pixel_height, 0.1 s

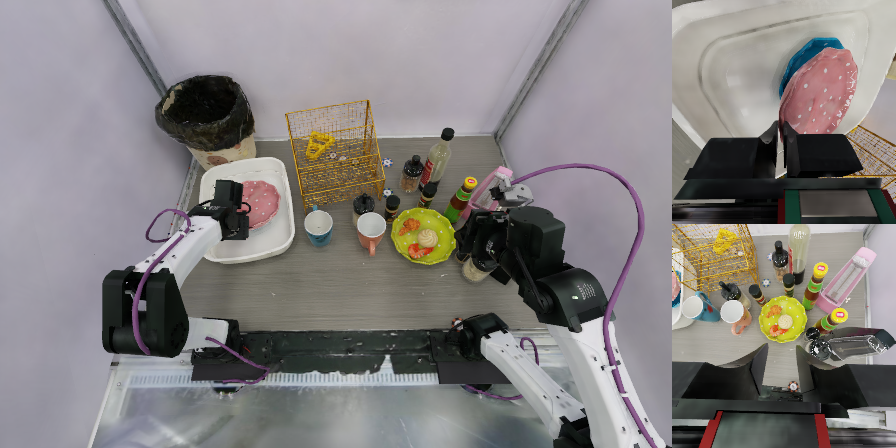R 280 592 320, -10 52 85, 99 8 6, 43. L -292 762 436, -32 85 41, 1 -43 90, 6. Camera 849, -2 86 51, 100 3 0

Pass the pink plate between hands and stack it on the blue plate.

R474237238493506491501 L241221095513493502494
